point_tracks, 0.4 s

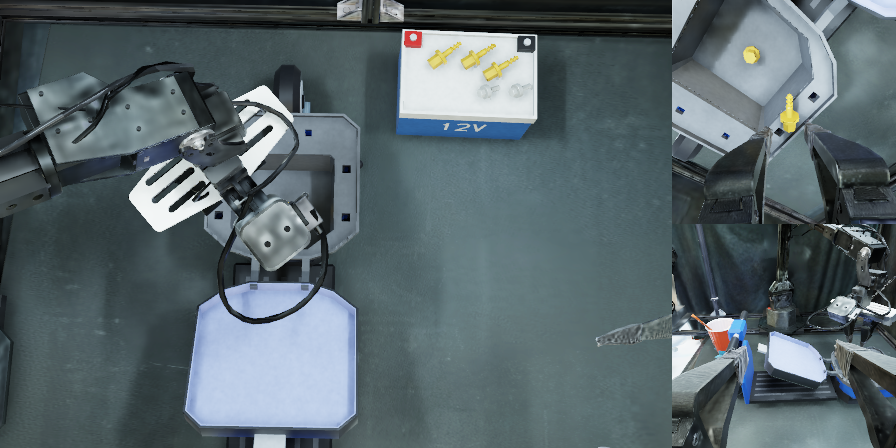R 192 120 562, -100 -3 -3, 3 -98 18, 69. L -109 -43 783, 1 18 98, -76 65 -11, 25. Camera 883, -1 -19 -98
0: (780.3, 400.9, 0.565)
1: (613.2, 462.4, 0.554)
2: (608.8, 332.7, 0.570)
10: (202.8, 145.2, 0.665)
11: (205.8, 194.5, 0.781)
12: (241.7, 164.8, 0.786)

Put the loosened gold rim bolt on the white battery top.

0: (780.2, 400.9, 0.565)
1: (613.2, 462.4, 0.554)
2: (608.8, 332.6, 0.570)
10: (204.6, 151.0, 0.686)
11: (206.6, 198.9, 0.801)
12: (242.5, 169.0, 0.806)
